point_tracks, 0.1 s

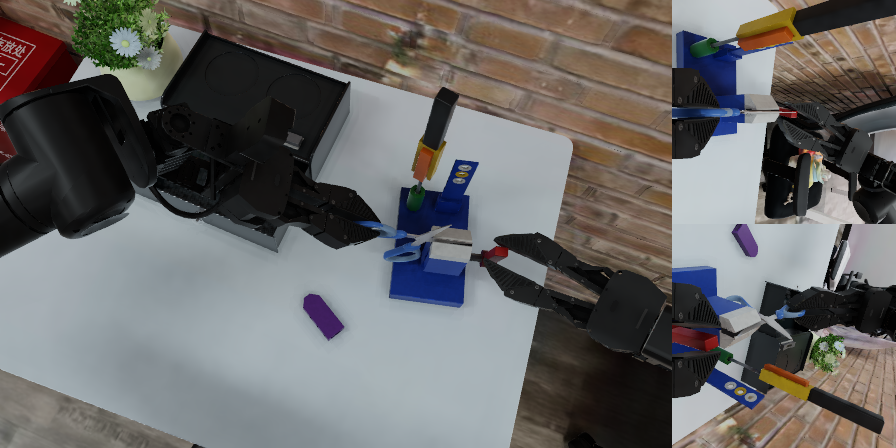R 197 38 675, -75 -39 53, 46 -89 0, 23. L 34 4 671, 82 32 48, -14 92 -37, 9. Camera 771, 0 -38 -93
0: (601.4, 302.5, 0.611)
1: (492.7, 271.4, 0.675)
2: (509.3, 239.8, 0.675)
10: (277.5, 192.4, 0.613)
11: (363.3, 238.9, 0.666)
12: (366.3, 216.7, 0.676)

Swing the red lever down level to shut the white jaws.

0: (598.2, 318.5, 0.615)
1: (491.7, 286.9, 0.684)
2: (504.5, 255.6, 0.673)
10: (277.5, 192.5, 0.613)
11: (363.8, 235.5, 0.667)
12: (366.0, 220.1, 0.674)
